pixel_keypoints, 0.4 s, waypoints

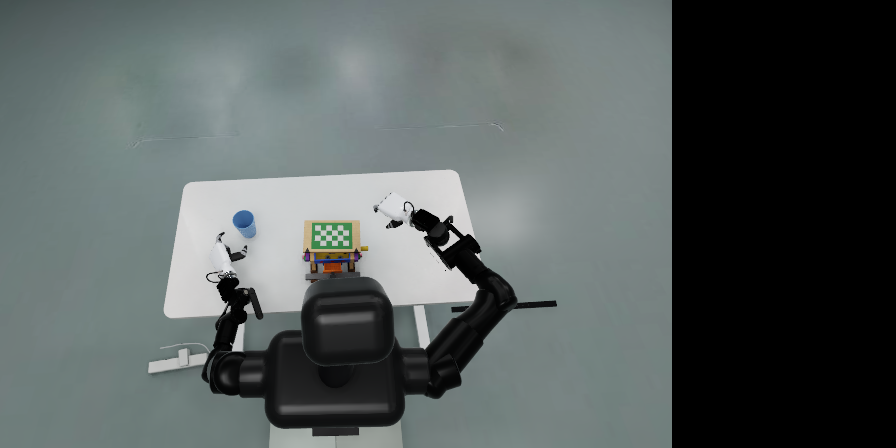R 161 -16 1267, -45 45 77, -56 -81 15, 57, tips -45 113 187, -43 186 202, -49 123 148, -68 130 138, -88 137 128. L -379 64 1374, 41 -63 67, -84 -54 1, 88, tips 34 90 187, 33 207 193, 43 125 148, 65 130 140, 85 134 133. Camera 1309, 0 -47 -88

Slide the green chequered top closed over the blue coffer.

R555458516541501512526464510t500495501i503507498 L380559500387513500413538500i500500500
